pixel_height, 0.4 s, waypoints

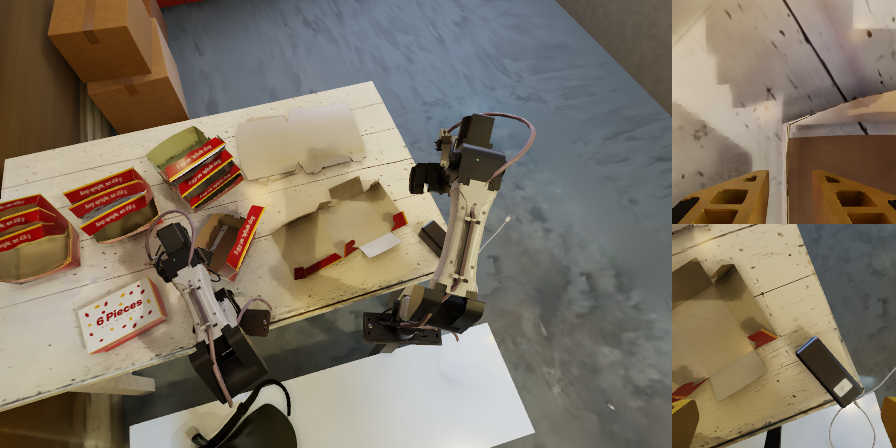R 251 685 457, 2 90 45, 100 0 -4, 94. L -365 923 335, -27 92 29, 29 -21 94, 20. Camera 989, 1 89 46, 100 -2 0

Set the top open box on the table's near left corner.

R440184305500500500500 L191265098504517503501
